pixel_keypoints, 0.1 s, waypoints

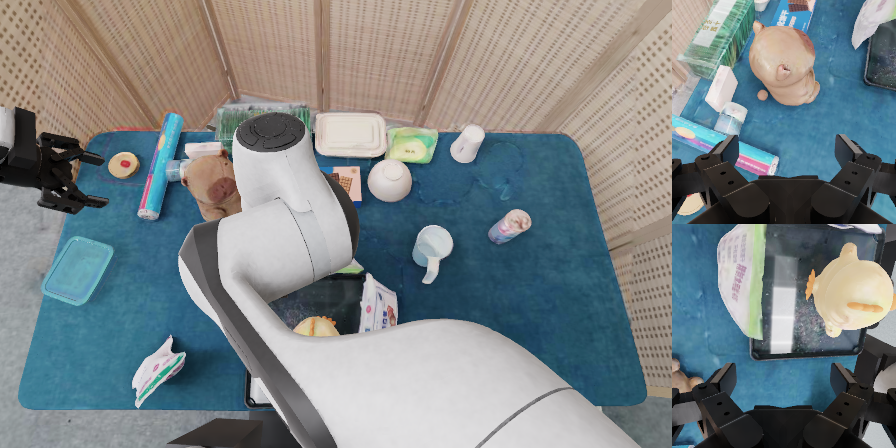R -97 74 644, -10 51 85, 6 86 -51, 85. L -447 -81 695, 53 14 84, 30 89 -34, 85. Camera 873, 1 -35 -94

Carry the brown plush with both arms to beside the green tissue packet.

R435454539434474531436552531 L209412520287471518281403516
